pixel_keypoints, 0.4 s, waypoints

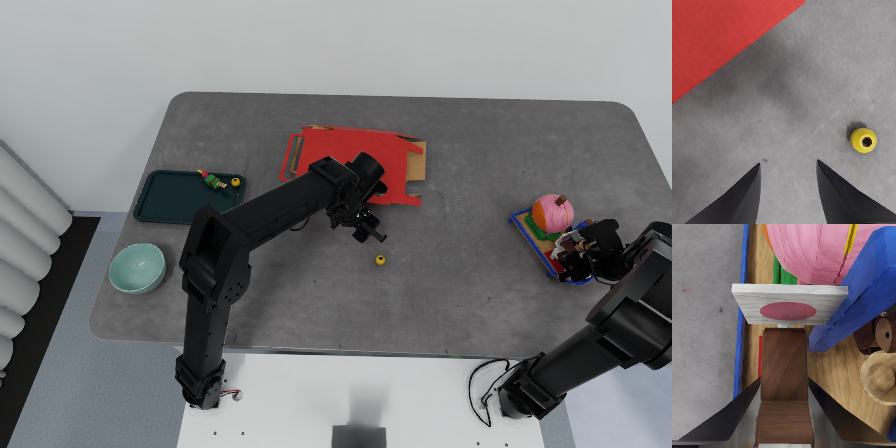R 516 80 907, -19 -1 98, 93 -31 18, 24. L 47 8 918, 21 32 93, 72 59 -37, 31. Camera 872, -1 -53 -85

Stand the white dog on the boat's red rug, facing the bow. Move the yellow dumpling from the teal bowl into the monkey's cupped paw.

R776574510723557507735550505 L494459498517489502498470501
